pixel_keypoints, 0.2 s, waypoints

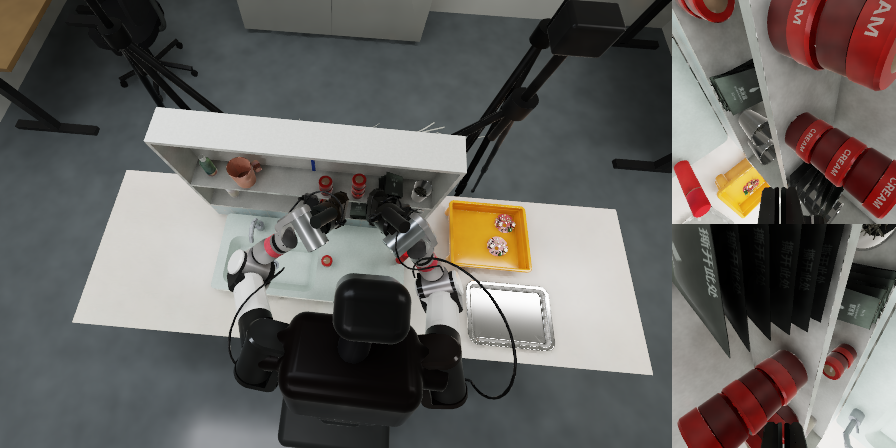R 118 -77 1019, -30 -41 86, -7 91 41, 0. L 21 -64 1021, 27 -35 90, 17 -90 -40, 0. Camera 1331, 1 -32 -95

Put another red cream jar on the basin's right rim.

R553473465538448468537456468 L499473467510453470509461471
